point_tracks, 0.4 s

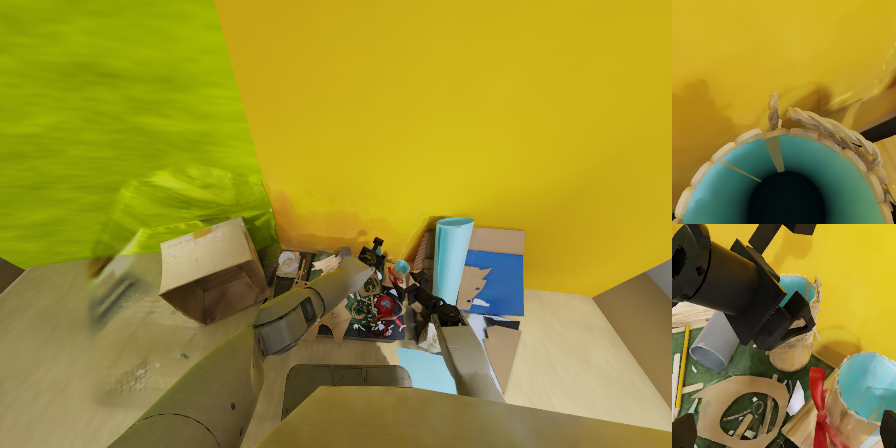R 277 229 825, -42 -37 83, 89 -37 29, 89. L 193 156 1017, 37 -6 93, 85 43 -31, 68. Base. Camera 1033, 1 -60 -80
0: (426.4, 299.3, 0.726)
1: (392.5, 285.5, 0.809)
2: (413.5, 273.7, 0.841)
10: (368.7, 260.1, 0.906)
11: (381.9, 258.9, 1.004)
12: (366.2, 250.6, 1.031)
base: (0.000, 0.000, 0.000)

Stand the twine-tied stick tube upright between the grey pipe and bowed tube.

0: (426.3, 299.3, 0.726)
1: (392.4, 285.6, 0.809)
2: (413.4, 273.7, 0.841)
10: (365.9, 259.9, 0.920)
11: (378.8, 258.5, 1.018)
12: (364.1, 250.7, 1.044)
base: (0.000, 0.000, -0.001)
